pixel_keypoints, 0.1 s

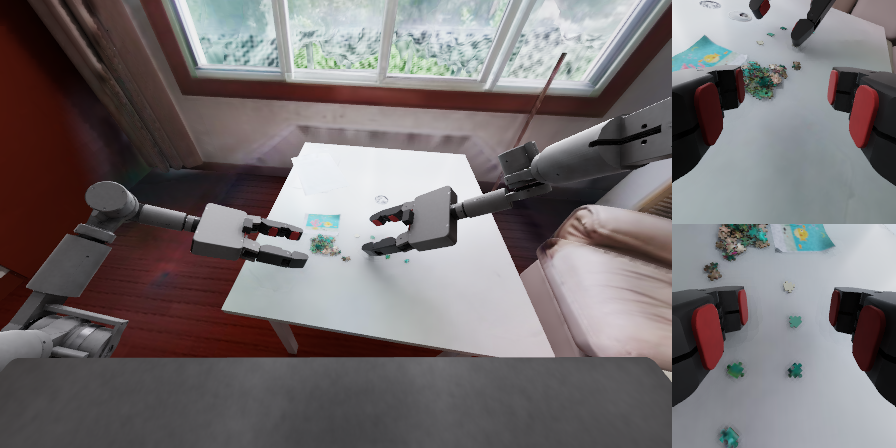R 127 40 810, -64 24 73, 30 -80 52, 106. L -117 71 734, 87 24 43, 20 62 -76, 106. Base. Camera 665, 0 -67 -75

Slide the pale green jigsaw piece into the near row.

R565503491533539493540494492 L426521500 B500500500
